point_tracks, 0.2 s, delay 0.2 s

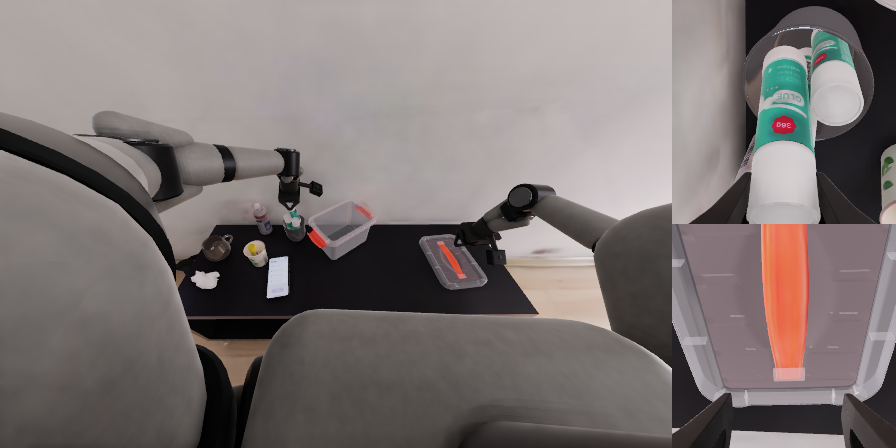R 444 68 653, -2 53 85, -100 5 -6, 48. L -168 -69 688, -17 56 81, 10 83 -55, 27. Base. Camera 623, 0 -70 -72
0: (488.3, 225.5, 0.551)
1: (473.1, 243.0, 0.655)
2: (454.3, 244.1, 0.651)
10: (289.2, 180.6, 0.592)
11: (289.8, 210.2, 0.675)
12: (290.3, 200.3, 0.701)
base: (0.000, 0.000, 0.000)

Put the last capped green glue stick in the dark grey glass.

0: (488.3, 225.5, 0.551)
1: (473.1, 243.0, 0.655)
2: (454.2, 244.1, 0.651)
10: (289.5, 180.4, 0.600)
11: (289.2, 207.2, 0.689)
12: (289.4, 203.1, 0.701)
